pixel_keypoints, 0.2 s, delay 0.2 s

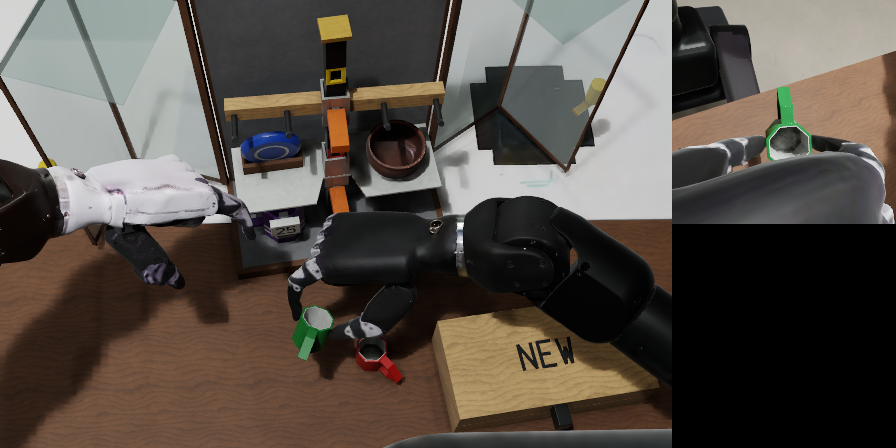R -17 98 788, -47 83 31, -87 -49 -1, 33, tips -27 89 163, -28 145 171, -36 102 114, -47 103 106, -63 105 95. L -118 32 754, 35 72 60, 81 -55 19, 68, tips 14 93 156, 12 177 152, 27 113 100, 43 111 100, 65 111 101. Camera 858, 0 -46 -89

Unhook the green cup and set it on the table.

R477557485454715510419695509t500500500i500500500 L309402500414510501329595499t500500500i500500500
